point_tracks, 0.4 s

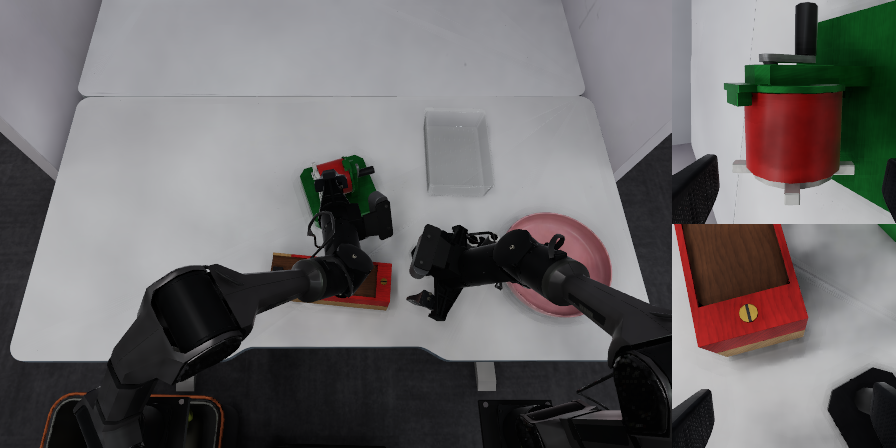R 150 92 823, -47 20 86, 33 -86 39, 86. L -4 -51 868, -9 -55 83, 16 82 55, 88. Camera 876, 0 -41 -91
0: (470.0, 267.5, 0.720)
1: (413.3, 303.8, 0.803)
2: (429.0, 249.5, 0.843)
10: (340.4, 233.0, 0.768)
11: (338.4, 220.5, 0.898)
12: (329.2, 171.1, 0.838)

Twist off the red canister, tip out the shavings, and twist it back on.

0: (470.0, 267.5, 0.720)
1: (413.2, 303.9, 0.803)
2: (429.0, 249.4, 0.844)
10: (345.3, 233.3, 0.772)
11: (342.2, 217.1, 0.901)
12: (332.6, 168.8, 0.835)
